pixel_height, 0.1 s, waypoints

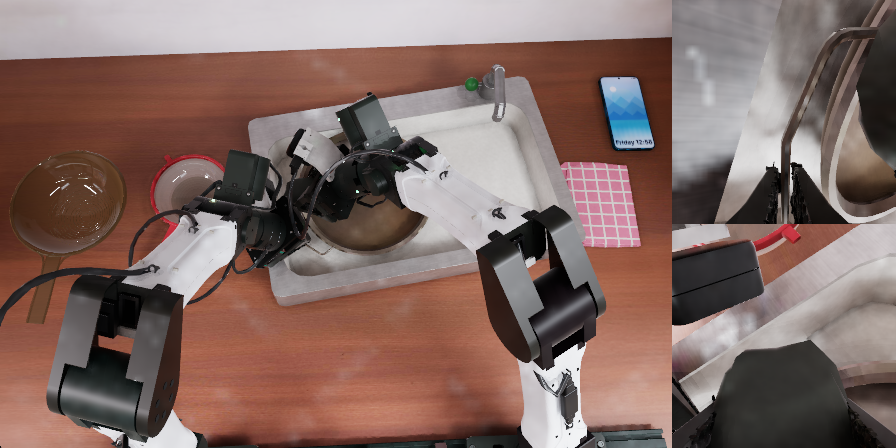R -51 821 387, -67 73 12, 36 18 92, 47. L -60 858 325, 49 85 21, 72 -53 45, 4. Camera 909, -1 93 38, 100 1 0

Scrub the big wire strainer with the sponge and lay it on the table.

R310193078499502498458 L302239050500500500496
